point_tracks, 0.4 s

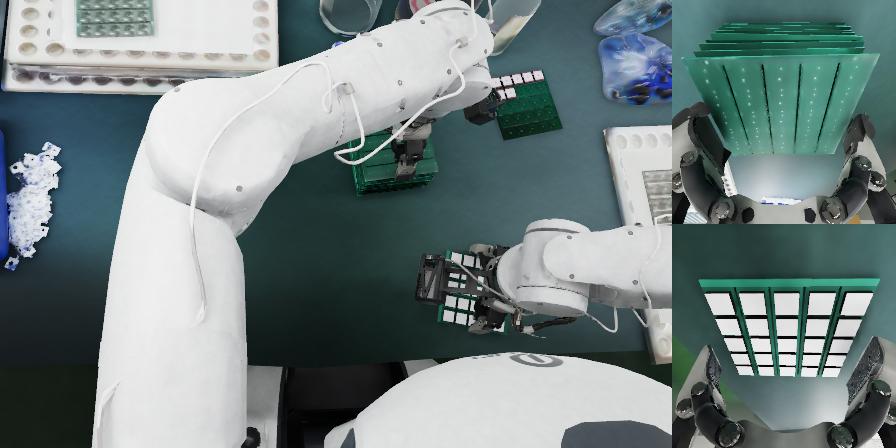R 223 106 888, -14 23 96, 18 -95 25, 119. L 88 -126 850, -13 22 97, 18 96 -20, 109. Camera 859, 13 -23 -97
0: (510.8, 281.9, 0.772)
1: (472.2, 336.0, 0.870)
2: (483.0, 248.9, 0.905)
10: (415.3, 106.6, 0.734)
11: (402.9, 181.1, 0.837)
12: (385.8, 101.2, 0.863)

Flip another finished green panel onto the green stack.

0: (508.7, 281.9, 0.778)
1: (472.0, 326.6, 0.880)
2: (480.3, 257.3, 0.908)
10: (414.0, 109.5, 0.742)
11: (402.1, 187.0, 0.844)
12: (383.6, 100.8, 0.872)
